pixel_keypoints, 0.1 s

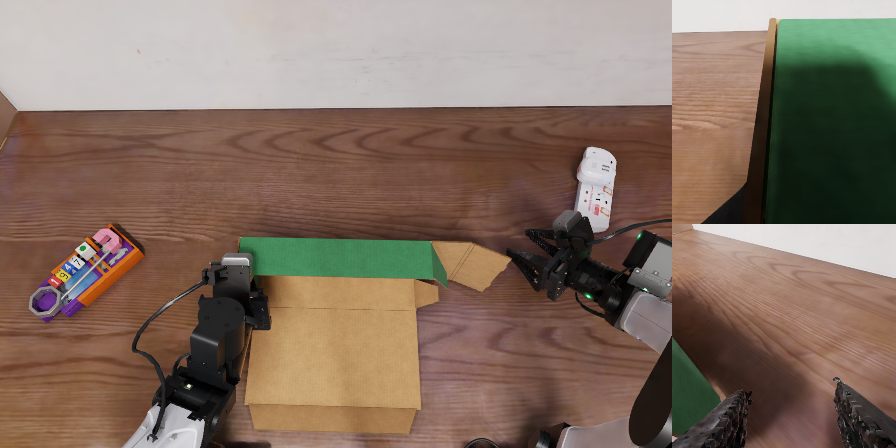R 317 35 781, -64 -42 64, 73 -58 35, 48. L -148 83 763, 4 -62 79, 100 2 -3, 8. Camera 818, -1 -50 -87

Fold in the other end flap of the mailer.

R756584500673550499698512501 L399668514421589520409588519
